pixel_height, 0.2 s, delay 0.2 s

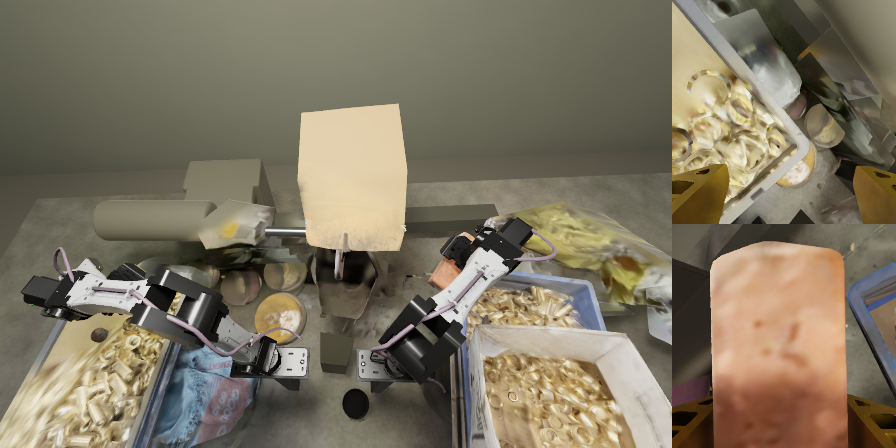R 318 744 380, -3 87 50, 78 34 -53, 54. L -551 760 312, -18 80 57, 63 -35 69, 65. Camera 1120, -1 84 55, 100 1 0

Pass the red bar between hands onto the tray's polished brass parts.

R422230486531498549485 L167255437525508476508
